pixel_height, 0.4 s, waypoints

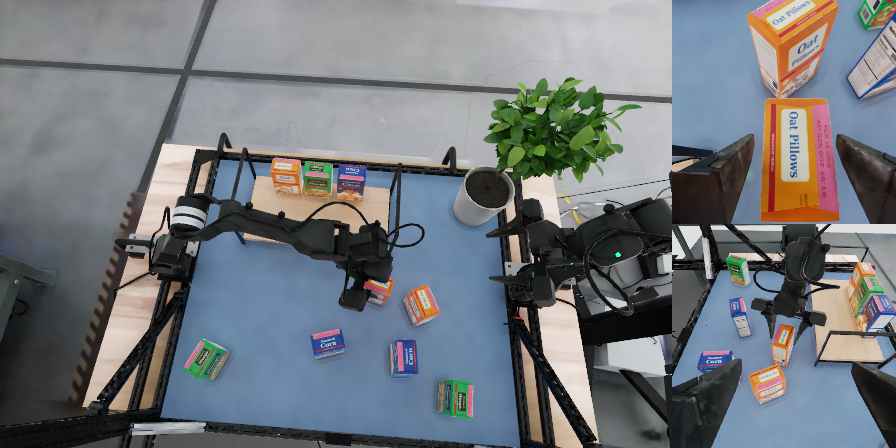R 308 672 225, -81 59 7, 9 0 100, 80. L 117 907 231, 57 79 -23, -37 0 -93, 61. Camera 1016, 1 92 39, 100 -2 0

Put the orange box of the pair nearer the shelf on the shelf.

R494256344500500500500 L378285100499500500482
